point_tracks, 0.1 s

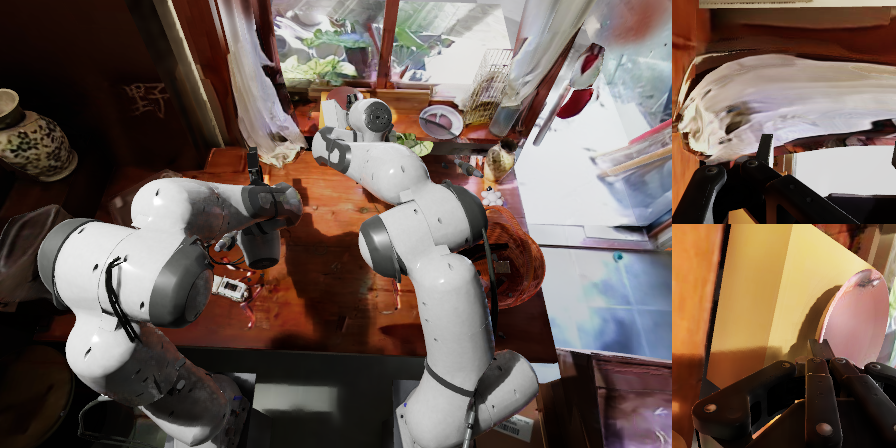R 43 -332 1277, -15 -26 95, -16 -95 -28, 2. L -223 -177 1149, -17 -79 59, -1 -60 -80, 89. Camera 1156, 0 -48 -88
0: (357.9, 116.7, 1.162)
1: (350.6, 119.9, 1.280)
2: (349.5, 112.5, 1.273)
10: (258.3, 192.3, 1.078)
11: (252.4, 145.5, 1.105)
12: (258.9, 173.8, 1.192)

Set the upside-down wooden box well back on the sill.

0: (358.0, 116.7, 1.162)
1: (350.5, 119.6, 1.279)
2: (349.6, 113.0, 1.274)
10: (258.3, 192.7, 1.080)
11: (252.4, 145.9, 1.107)
12: (258.9, 174.2, 1.194)
